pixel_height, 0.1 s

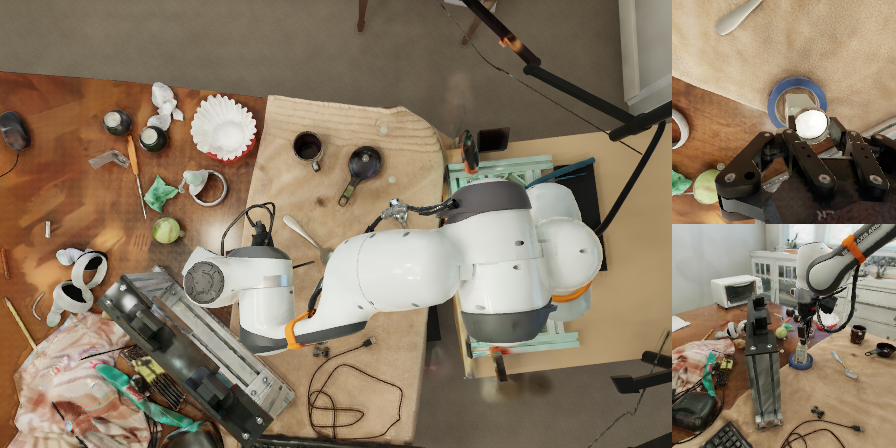R -209 1124 -38, 2 100 -2, 25 -3 -97, 44. Camera 1252, -1 100 8, 100 1 0

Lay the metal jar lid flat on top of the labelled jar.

R243281120502501502461
